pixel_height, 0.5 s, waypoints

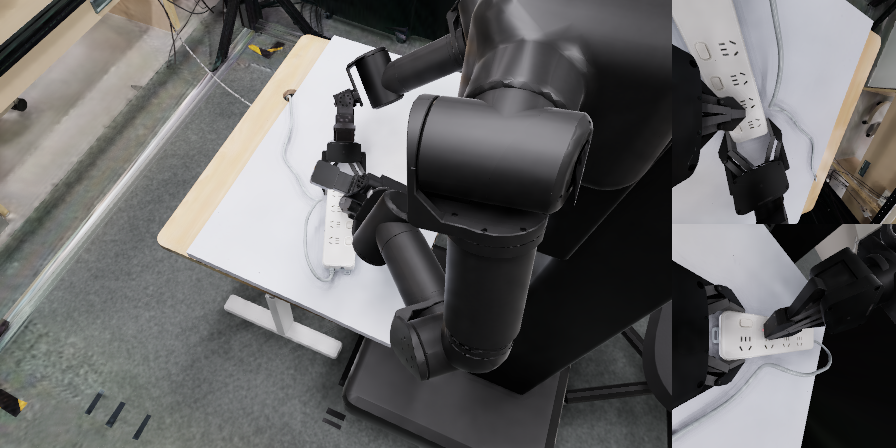R 10 959 649, -3 70 -71, -100 0 4, 71. L 18 926 599, -31 84 44, 33 -33 88, 0. Camera 976, -1 86 51, 100 1 0

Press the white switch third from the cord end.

R343193017500500500487 L349201069497500499500
